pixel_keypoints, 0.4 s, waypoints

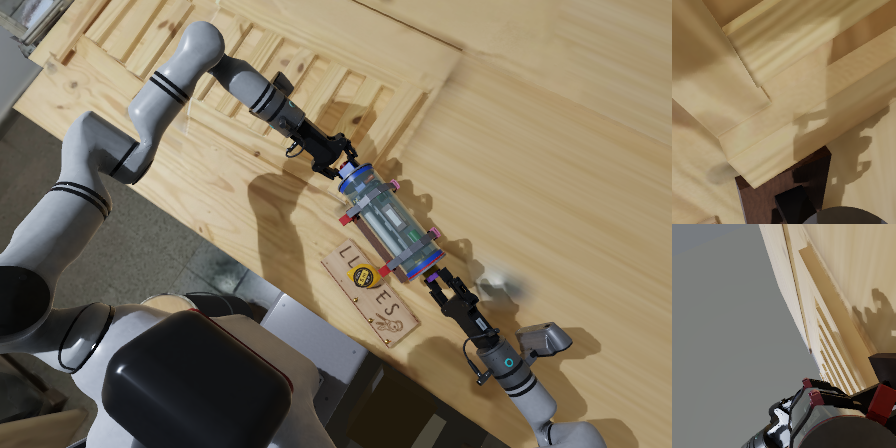R 189 104 626, -58 -79 21, -21 40 89, 49. L 23 -110 685, 72 51 48, 69 -62 -37, 32. Camera 763, -10 -20 -97

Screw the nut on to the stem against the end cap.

R646668504599592498604579508 L466361500515413509508423491
